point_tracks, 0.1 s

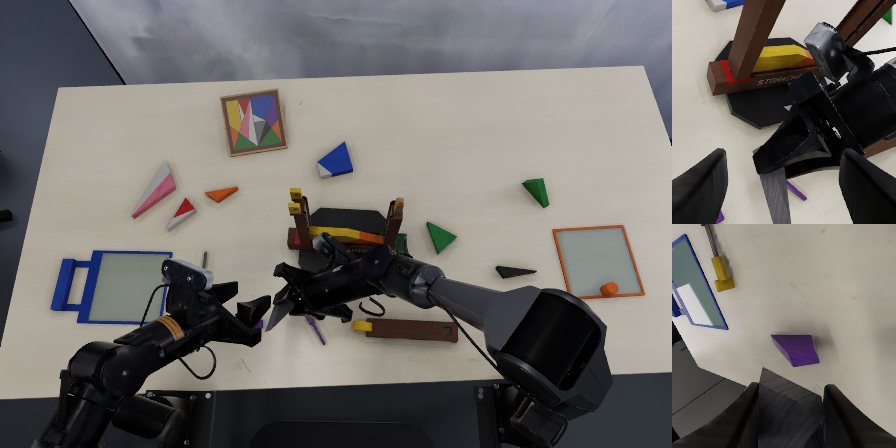R -83 137 814, -71 32 63, 67 56 48, 31. L -134 109 704, 54 -26 80, 84 25 -49, 58. Camera 907, -1 -37 -93
0: (337.3, 286.2, 0.739)
1: (277.4, 295.4, 0.802)
2: (298.5, 309.4, 0.826)
10: (183.2, 331.9, 0.609)
11: (266.9, 305.0, 0.685)
12: (228.4, 288.0, 0.723)

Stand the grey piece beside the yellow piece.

0: (332.9, 286.3, 0.742)
1: (278.9, 299.9, 0.810)
2: (287.1, 305.4, 0.820)
10: (189.2, 332.7, 0.640)
11: (267.8, 313.6, 0.719)
12: (235.7, 306.4, 0.758)
